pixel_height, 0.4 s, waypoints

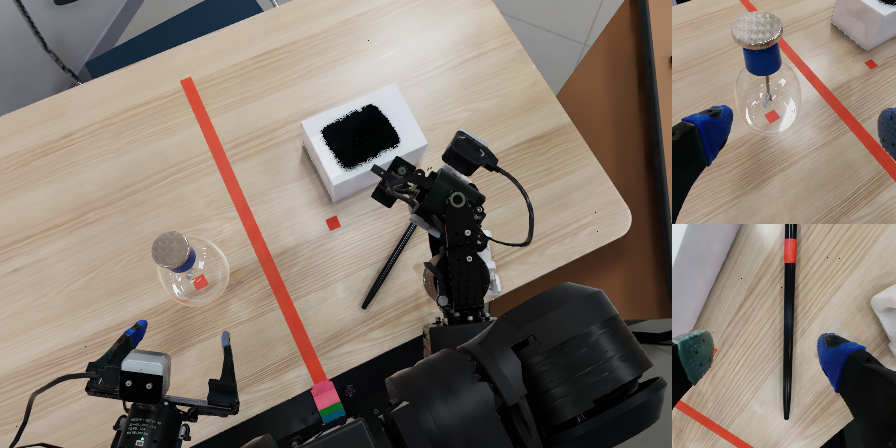R 116 771 268, 0 95 33, 84 18 -52, 65. L -179 708 89, 12 38 92, 99 0 -13, 93. Camera 872, 0 95 30, 100 0 0

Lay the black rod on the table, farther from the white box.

R414226016501500500474 L184331164500500500501
